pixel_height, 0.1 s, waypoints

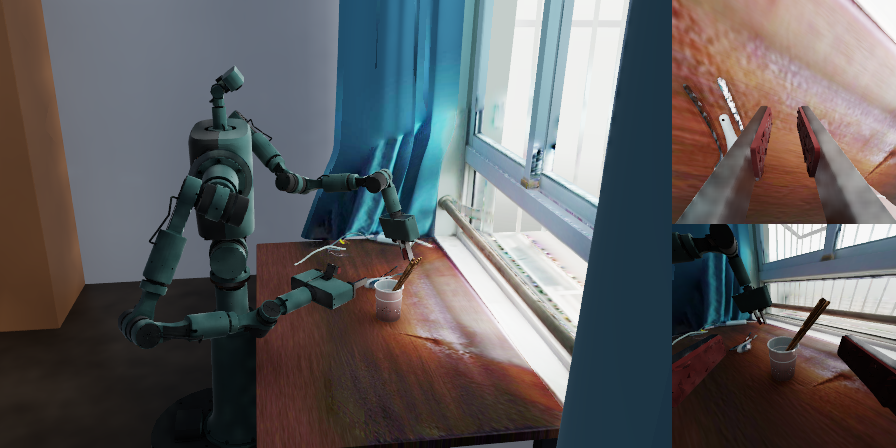R 37 697 1499, 70 1 72, 72 0 -70, 86. L 238 789 1852, 30 95 -9, 49 -24 -84, 18. Camera 889, 0 34 94, 100 0 0

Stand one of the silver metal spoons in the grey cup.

R350276193500500500500 L399263054496459519499
